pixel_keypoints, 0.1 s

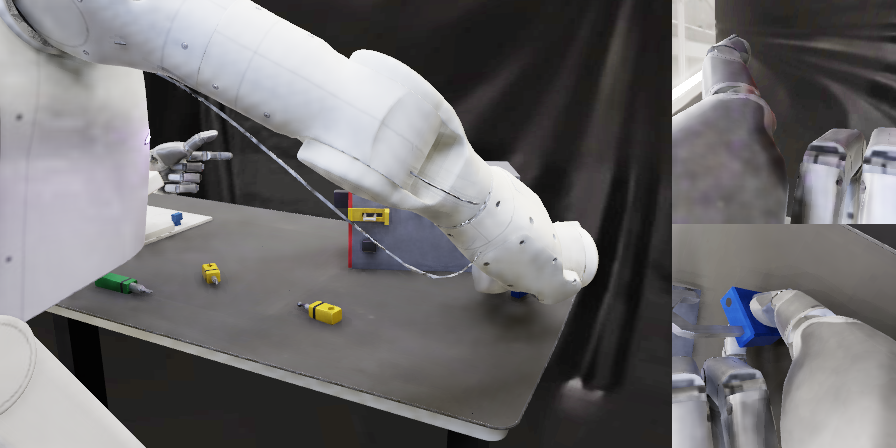R 286 94 974, 63 21 75, 70 27 -66, 13, tips -40 -90 192, -38 -108 192, -23 -77 97, -3 -80 91, 15 -86 82. L -221 -138 1214, 99 -15 -7, 11 28 95, 97, tips -57 47 199, -60 162 196, -20 77 100, 0 78 93, 19 82 85. Camera 397, 0 -96 -29

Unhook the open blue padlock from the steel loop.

R650576501678591497690597505t500500500
